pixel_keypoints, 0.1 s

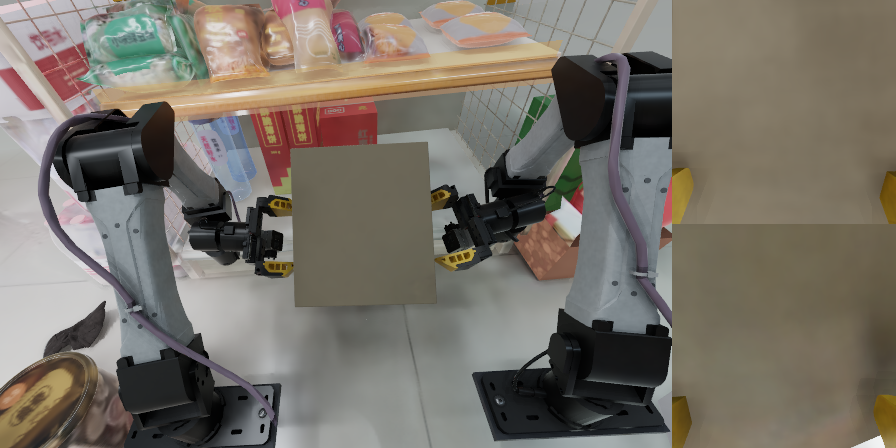R 177 17 516, -97 25 4, 22 91 -36, 93. L -78 27 534, 100 2 -3, 3 -96 28, 93. Camera 481, -9 -71 -70

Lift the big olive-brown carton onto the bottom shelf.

R630455502557438490578525494 L423478489487439474481530481
